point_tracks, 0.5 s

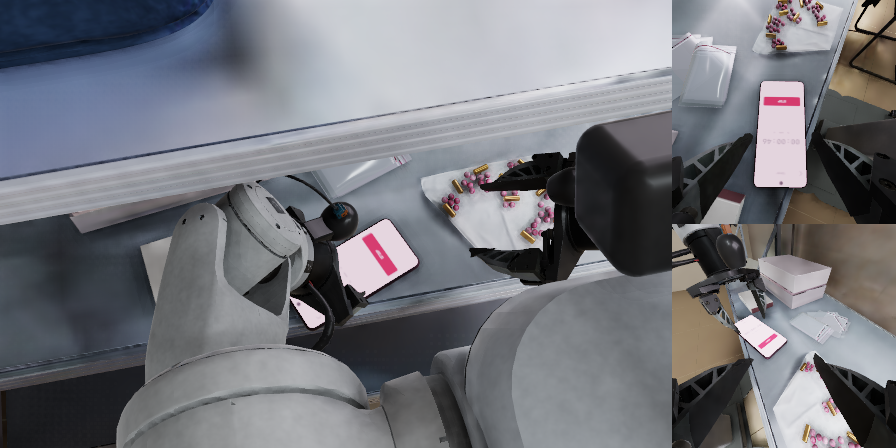R 163 -6 924, -78 2 62, 28 -88 38, 82. L 3 52 967, 35 14 93, 57 76 -33, 82. Camera 947, 0 -39 -92
0: (589.3, 216.1, 0.849)
1: (473.8, 260.3, 0.904)
2: (493.2, 179.0, 0.943)
10: (297.4, 259.2, 0.856)
11: (363.8, 303.8, 0.950)
12: (314.1, 235.7, 0.983)

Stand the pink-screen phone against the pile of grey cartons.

0: (601.5, 217.5, 0.847)
1: (484.2, 260.1, 0.902)
2: (504.2, 178.7, 0.940)
10: (305.1, 256.6, 0.862)
11: (367.9, 304.5, 0.956)
12: (319.3, 235.6, 0.990)
